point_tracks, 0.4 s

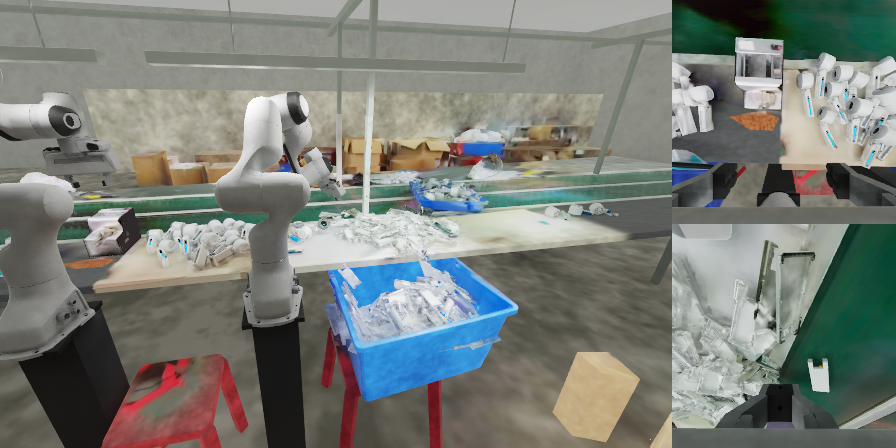R 8 -133 1497, 47 75 47, -51 -20 84, 0. L -854 -141 1008, 2 92 39, 97 -11 20, 78. Camera 559, 0 -93 -37
0: (326.2, 179.3, 1.442)
1: (338.5, 198.6, 1.489)
2: (336.5, 198.1, 1.506)
10: (78.0, 148.3, 0.961)
11: (106.6, 182.5, 1.018)
12: (74.5, 184.7, 0.998)

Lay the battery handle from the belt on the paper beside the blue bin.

0: (326.2, 179.8, 1.451)
1: (340.2, 199.6, 1.482)
2: (334.2, 198.1, 1.532)
